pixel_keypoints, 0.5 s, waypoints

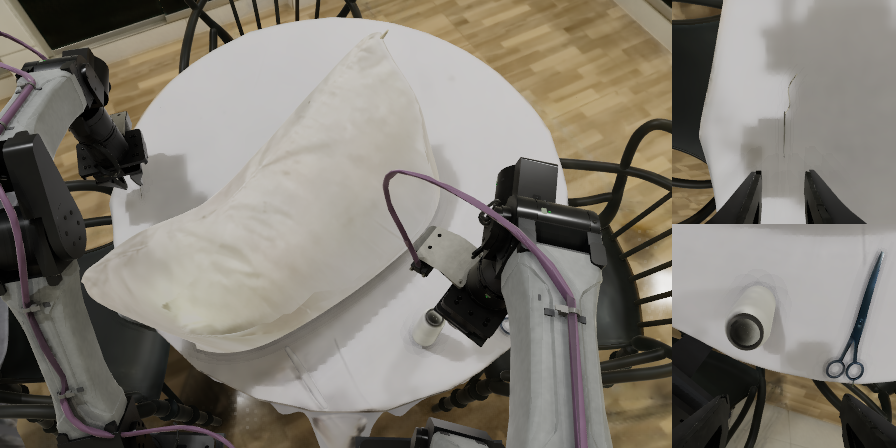R 173 105 632, -2 39 92, 64 -70 31, 57. L -357 -75 845, 0 46 89, 95 -28 14, 21. Camera 771, 0 -45 -89

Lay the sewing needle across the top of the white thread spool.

R746591449670639473731614447 L267374500308433499287440500
